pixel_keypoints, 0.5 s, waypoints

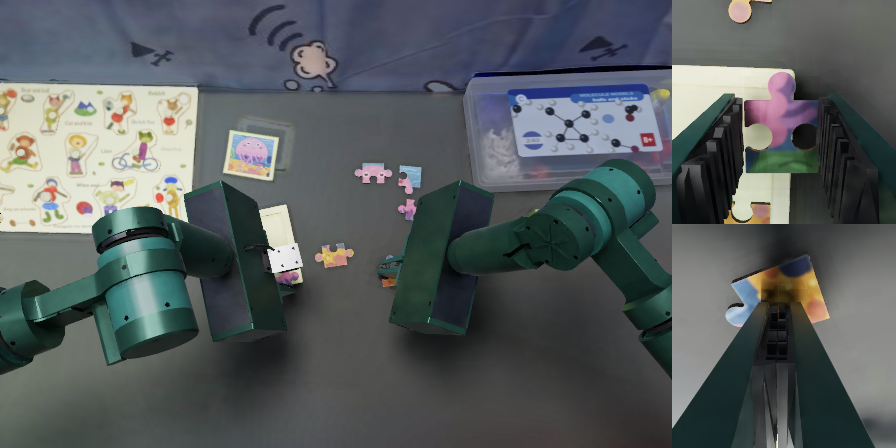R 70 58 704, -34 16 92, -27 93 -26, 2. L -69 66 685, 27 20 94, 26 93 -27, 28. Camera 714, 0 -28 -96

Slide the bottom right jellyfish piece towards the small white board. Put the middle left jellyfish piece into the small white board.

R583590490540588492536618490 L339515533393566529388517527
